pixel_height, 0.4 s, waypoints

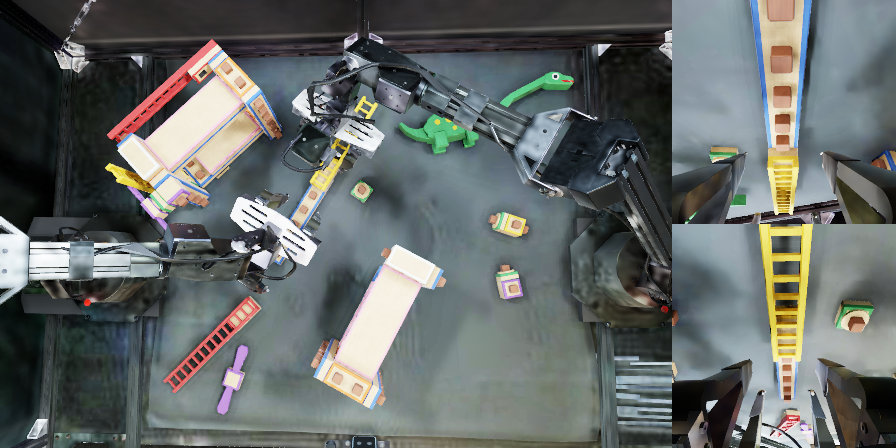R -60 779 195, -27 86 -43, 84 0 -54, 54. L -110 800 111, 26 87 43, -85 -1 53, 55. Camera 862, -6 99 10, 100 6 0

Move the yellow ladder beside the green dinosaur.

R321179033499499499501 L311200016500500500501
